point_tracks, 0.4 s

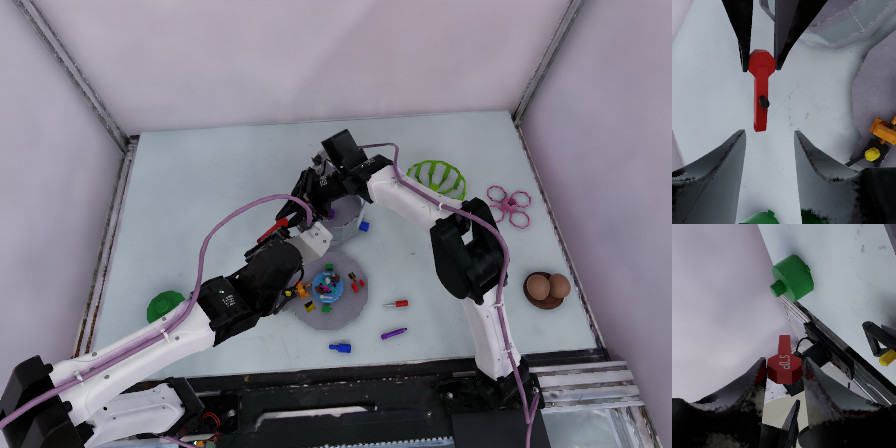R -108 -13 886, -85 34 42, 53 62 58, 23. L -124 44 818, 12 -51 85, 66 68 32, 33. Camera 923, -1 -49 -87
0: (332.8, 197.6, 0.836)
1: (279.6, 211.4, 0.873)
2: (291.7, 224.0, 0.898)
10: (256.7, 284.2, 0.715)
11: (283.0, 254.8, 0.826)
12: (264.1, 237.1, 0.810)

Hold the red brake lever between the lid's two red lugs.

0: (353.8, 201.0, 0.830)
1: (300.7, 217.7, 0.868)
2: (309.4, 224.7, 0.890)
10: (241.5, 281.0, 0.721)
11: (290.5, 265.9, 0.817)
12: (274.7, 243.9, 0.819)
